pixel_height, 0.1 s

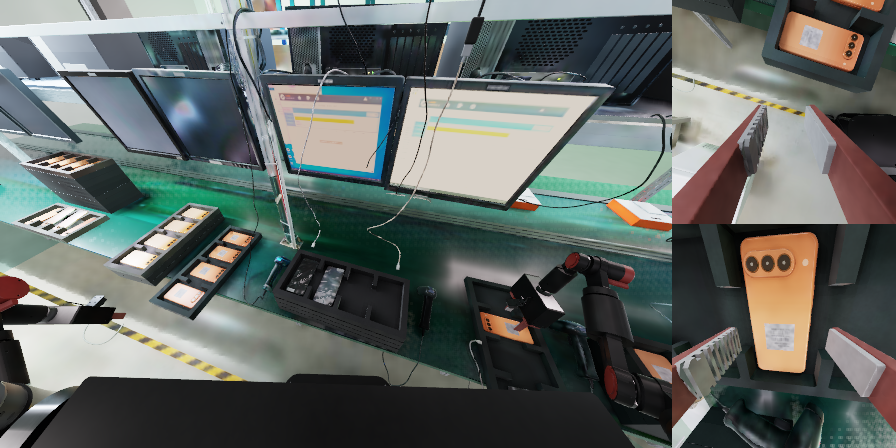R 643 719 271, -4 99 -13, 30 13 94, 69. L -736 640 249, 0 94 35, 100 0 0, 30. Base. Head 0 41. Camera 789, 0 68 73, 100 1 0

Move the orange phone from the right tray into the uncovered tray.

R513318066500500500501 L114316149500500500501 B500500500 E500500
